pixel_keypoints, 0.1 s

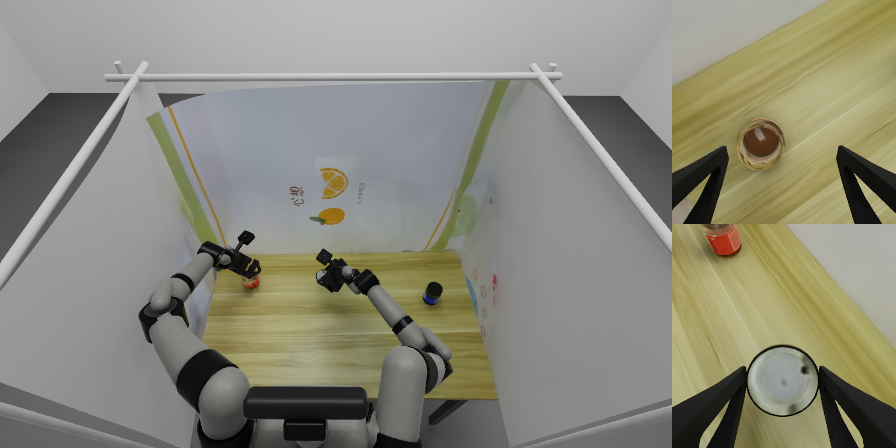R -44 188 1235, -63 16 76, 50 -66 56, 56. L -312 152 1232, 32 30 90, 85 31 -41, 86. Camera 1189, 0 -63 -78

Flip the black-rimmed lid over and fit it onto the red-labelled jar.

R515580488485586484494567480 L396546487433565466411555487
